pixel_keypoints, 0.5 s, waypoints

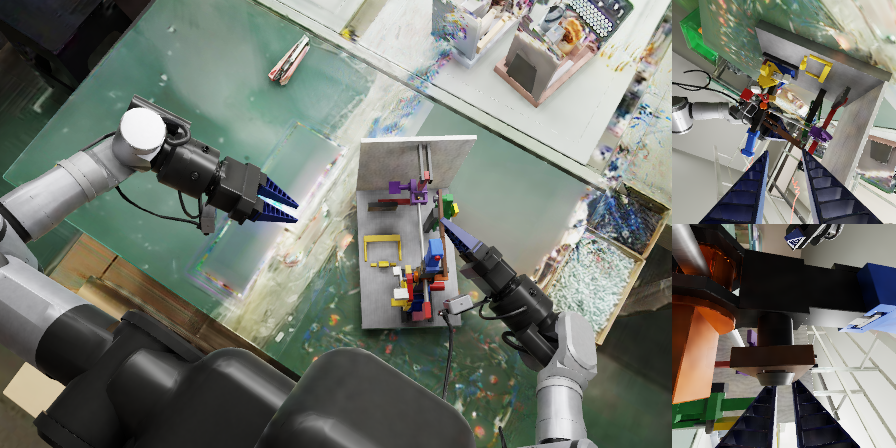R 194 0 968, -73 -68 9, 1 -15 -99, 17. L -77 -20 944, 81 41 42, -1 -69 72, 35. Camera 1130, 0 -28 -96

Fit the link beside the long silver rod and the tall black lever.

R657568501605502499607499516 L396438500457466502456500498
